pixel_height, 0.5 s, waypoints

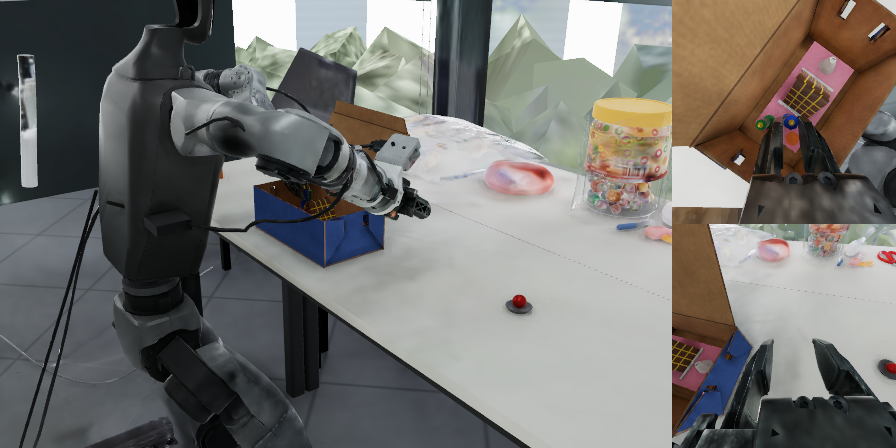R 116 371 989, 53 50 68, 78 3 -63, 43. L -62 405 1162, 49 85 -18, -33 -2 -95, 14. Camera 479, 0 37 93, 100 1 0

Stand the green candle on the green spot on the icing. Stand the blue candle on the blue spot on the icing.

R512267067472558535501 L303193074500501499486
